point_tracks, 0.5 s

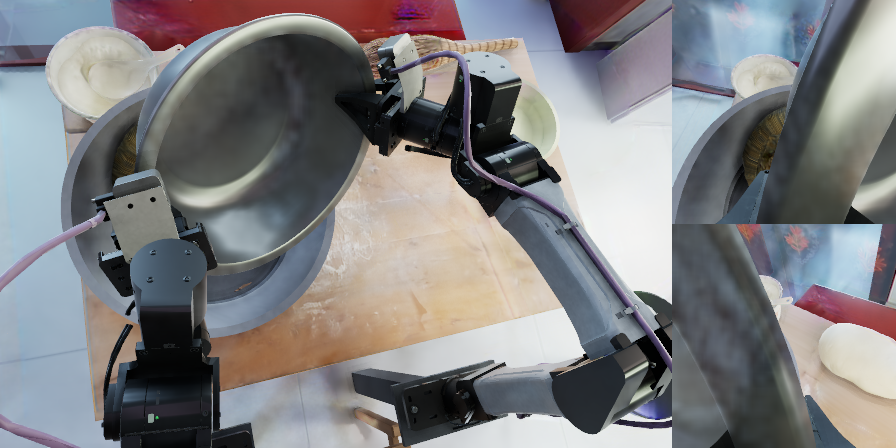R 17 -173 661, -85 -39 35, 52 -67 53, 18. L -208 -21 545, -36 -71 60, 93 -30 20, 18. Camera 860, 25 -23 -94
0: (429.9, 125.1, 0.619)
1: (341.4, 104.6, 0.650)
2: (355.8, 89.8, 0.671)
10: (166.6, 290.9, 0.472)
11: (167.5, 200.7, 0.548)
12: (133.5, 210.6, 0.541)

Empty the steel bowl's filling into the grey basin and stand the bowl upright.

0: (506.1, 149.6, 0.590)
1: (417.4, 121.0, 0.641)
2: (425.6, 114.4, 0.652)
10: (215.4, 274.6, 0.464)
11: (223.1, 192.1, 0.549)
12: (205.2, 194.7, 0.547)
